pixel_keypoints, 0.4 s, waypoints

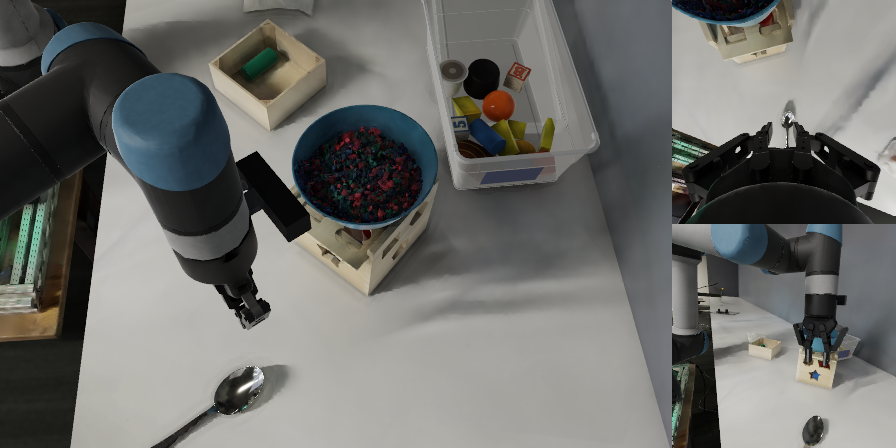R -106 84 684, 4 54 84, 58 67 -46, 34. Camera 841, -1 -45 -89

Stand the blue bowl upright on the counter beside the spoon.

R444238530451365512477404495
